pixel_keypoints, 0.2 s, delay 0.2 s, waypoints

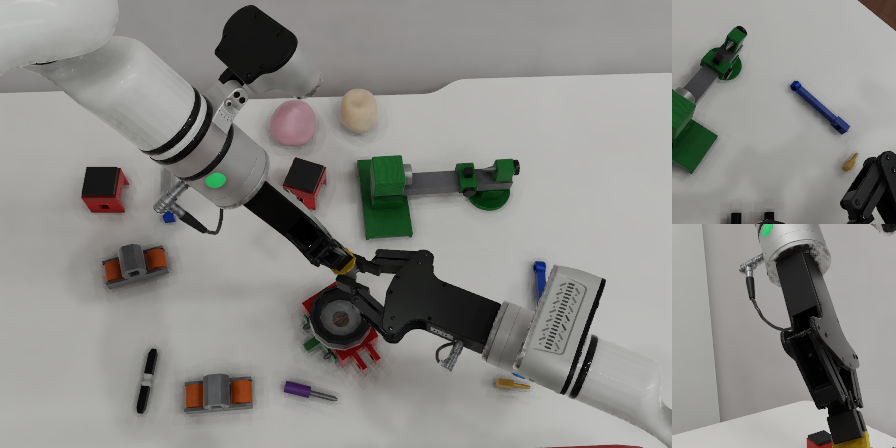R 18 48 642, -89 -34 31, 44 -80 41, 18. L 0 28 622, 54 47 69, 47 52 -72, 6. Camera 796, 0 -45 -90

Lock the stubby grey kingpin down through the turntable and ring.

R639647497508605496531544503 L419447501505555505495537498
